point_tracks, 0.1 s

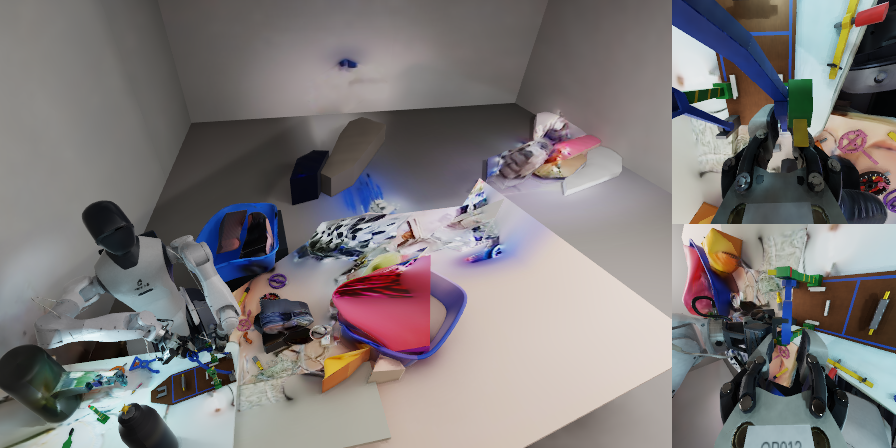R -658 577 1524, 69 62 37, -70 69 18, 33. L -582 622 1643, -39 81 43, -39 -57 72, 10. Camera 1658, 0 -78 -62
0: (167.4, 338.3, 1.480)
1: (194.4, 347.6, 1.519)
2: (187.1, 354.9, 1.529)
10: (223.0, 334.9, 1.592)
11: (216.5, 348.8, 1.654)
12: (217.4, 354.0, 1.632)

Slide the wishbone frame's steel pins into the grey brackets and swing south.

0: (168.9, 339.1, 1.484)
1: (195.5, 348.6, 1.524)
2: (188.6, 355.4, 1.533)
10: (223.0, 334.9, 1.592)
11: (216.6, 349.7, 1.651)
12: (217.1, 353.1, 1.636)
